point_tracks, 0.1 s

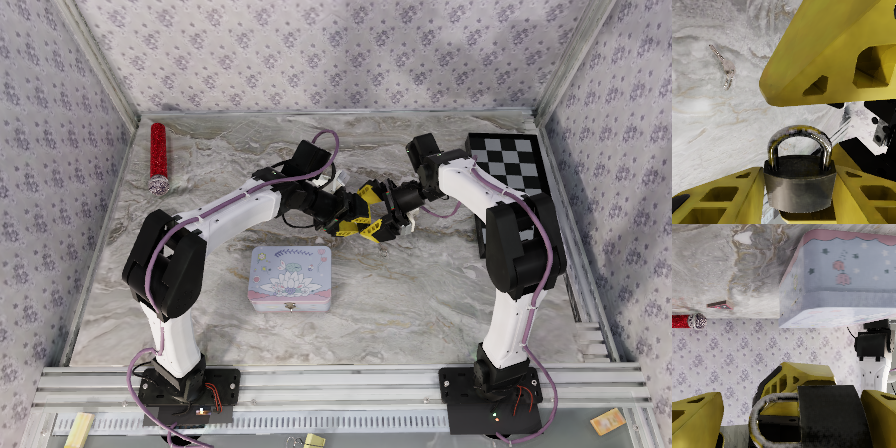R 57 -13 950, -86 40 32, 19 83 -52, 68. L 53 -1 938, 79 35 51, 62 -50 -61, 31. Camera 952, -1 -51 -86
0: (414.0, 194.4, 0.912)
1: (358.1, 201.6, 0.973)
2: (367.3, 235.5, 0.927)
10: (314.8, 202.2, 0.877)
11: (369.1, 217.1, 0.922)
12: (353.3, 229.4, 0.954)

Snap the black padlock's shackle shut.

0: (423.9, 189.5, 0.902)
1: (366.9, 197.0, 0.964)
2: (377.4, 231.9, 0.921)
10: (313.4, 201.0, 0.877)
11: (362.7, 219.3, 0.933)
12: (356.6, 224.1, 0.945)
